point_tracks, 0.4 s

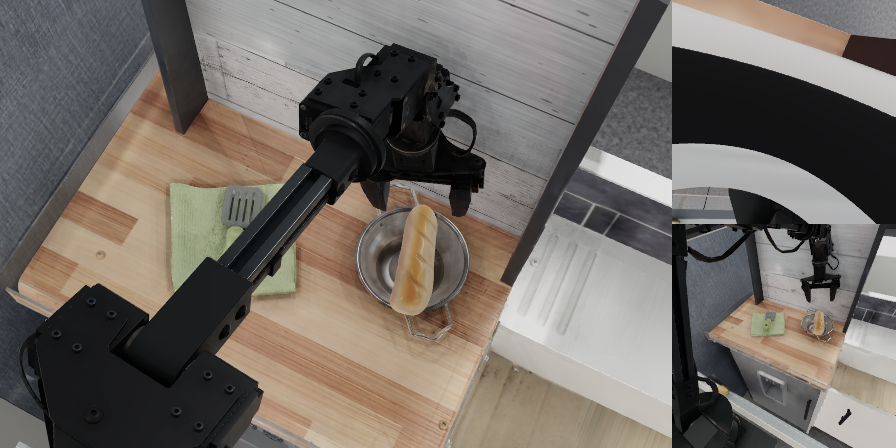R 67 -23 716, 15 46 88, 97 9 -22, 55. Camera 761, 0 -39 -92
0: (408.0, 108.4, 0.611)
1: (374.3, 190.6, 0.725)
2: (468.5, 198.3, 0.708)

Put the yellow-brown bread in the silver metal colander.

done
